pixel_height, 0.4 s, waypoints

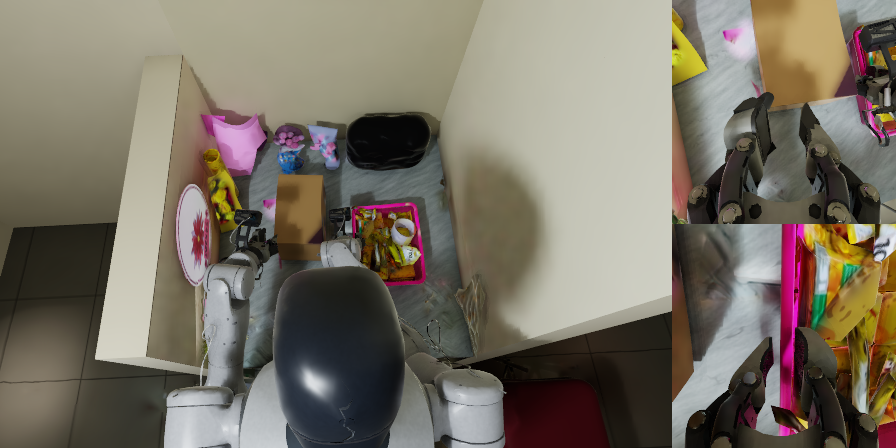R 36 1312 480, 17 87 47, 97 -22 6, 18. L -207 1111 418, 23 68 69, 97 -17 -15, 22. Camera 1384, -2 92 38, 100 2 0

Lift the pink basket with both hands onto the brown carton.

R354243147504499508499 L284234272496500499499
